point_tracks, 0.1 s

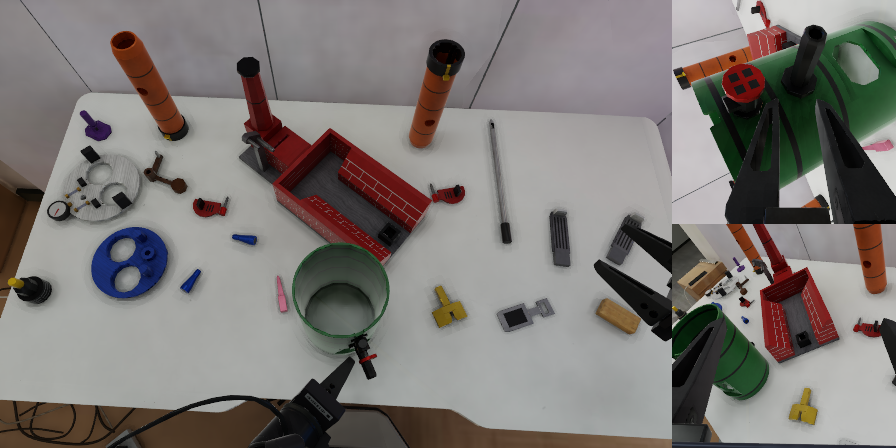R 315 31 476, -68 -63 38, 69 -38 62, 97. L 8 188 557, 55 -46 70, -38 61 70, 25. Camera 729, 0 -39 -92
0: (735.1, 331.2, 0.431)
1: (606.6, 275.8, 0.440)
2: (637.2, 231.3, 0.512)
10: (282.7, 447.0, 0.473)
11: (335.3, 376.6, 0.572)
12: (349.0, 363.7, 0.541)

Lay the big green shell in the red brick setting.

0: (737.6, 330.4, 0.431)
1: (609.2, 274.8, 0.440)
2: (640.3, 229.8, 0.511)
10: (290.2, 451.1, 0.476)
11: (339.5, 377.6, 0.575)
12: (354.0, 366.5, 0.544)
